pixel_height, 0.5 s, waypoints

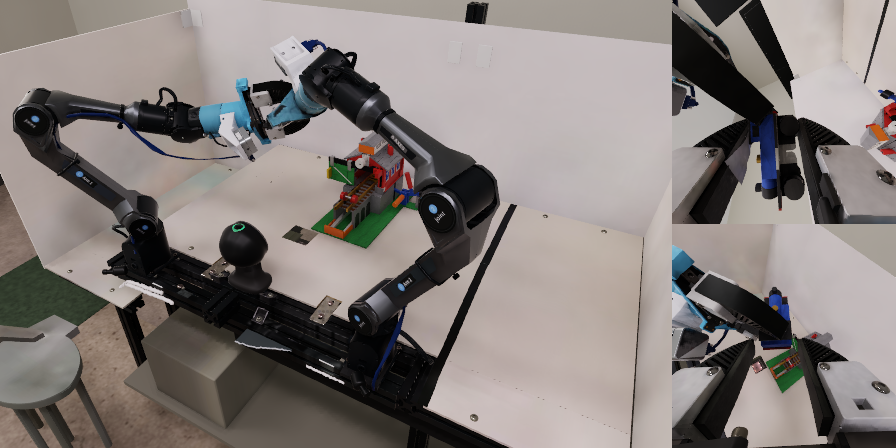R -63 333 871, -22 50 84, 83 -35 43, 57. L -71 340 897, 99 -16 -3, 16 90 41, 53. Camera 840, 0 57 82, 100 0 0

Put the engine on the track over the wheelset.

R302110499501499501499 L300106501500500500460
